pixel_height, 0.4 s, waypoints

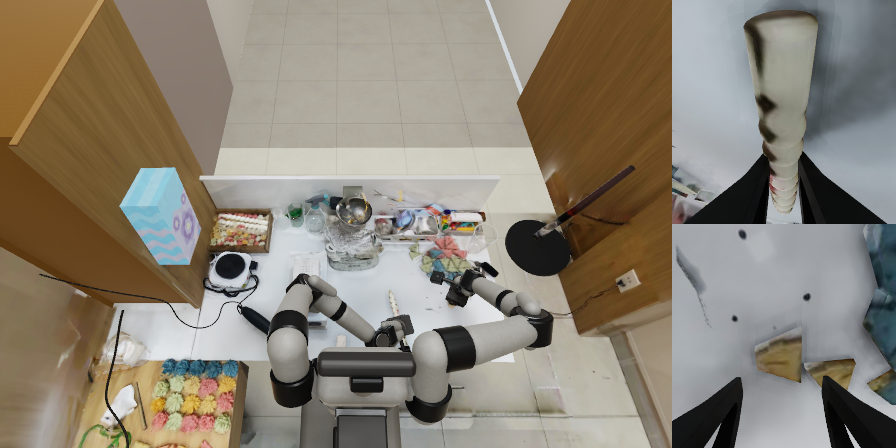R 424 1290 437, -1 100 0, 47 1 88, 50. L 215 1320 350, 20 89 41, -94 29 -17, 18. Camera 1346, -1 86 50, 100 1 0

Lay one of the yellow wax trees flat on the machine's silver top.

R454297057500500500501 L398325033498500501516
